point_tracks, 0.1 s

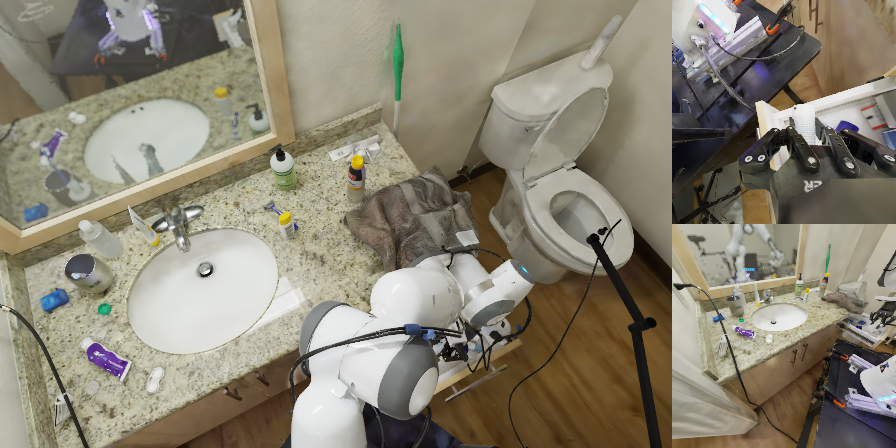R 259 337 1136, -43 69 59, -20 -71 68, 37. Camera 1143, -1 -46 -89
0: (461.9, 327.0, 1.066)
1: (438.4, 361.9, 1.117)
2: (430.6, 342.4, 1.155)

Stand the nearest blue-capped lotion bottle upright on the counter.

0: (462.2, 326.3, 1.068)
1: (436.2, 354.8, 1.131)
2: (433.5, 347.9, 1.145)
